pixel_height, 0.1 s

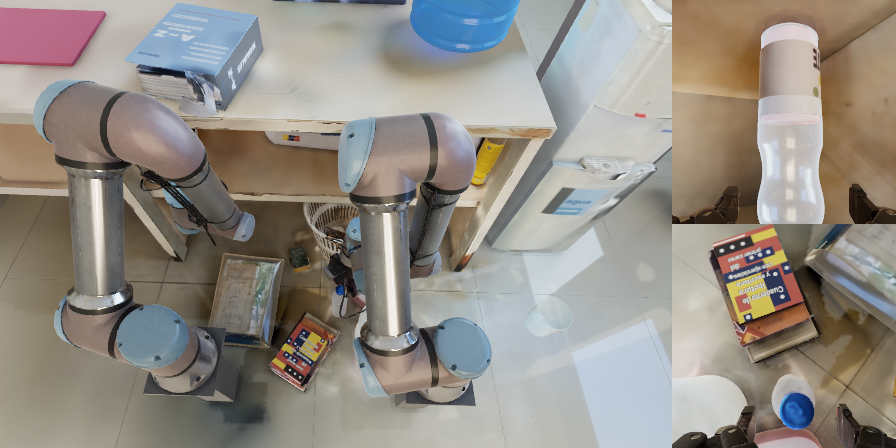R 40 1132 474, -14 98 -11, -59 0 81, 67. L -478 788 824, -39 15 91, -92 0 -39, 87. Camera 1362, 2 85 53, 100 -2 0

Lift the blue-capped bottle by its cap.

R340290203500500500499 L167126574500500500501
